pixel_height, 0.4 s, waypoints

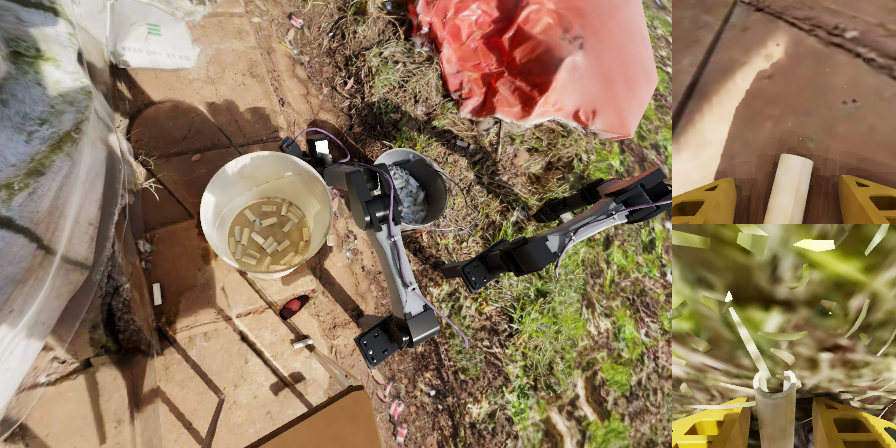R 1033 812 332, 1 100 -4, -76 -2 -65, 27. L 18 853 456, -68 64 35, 52 9 85, 48. Camera 930, 23 93 28, 97 -24 0

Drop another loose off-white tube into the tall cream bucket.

R538214126502499497473 L286169061492503493485
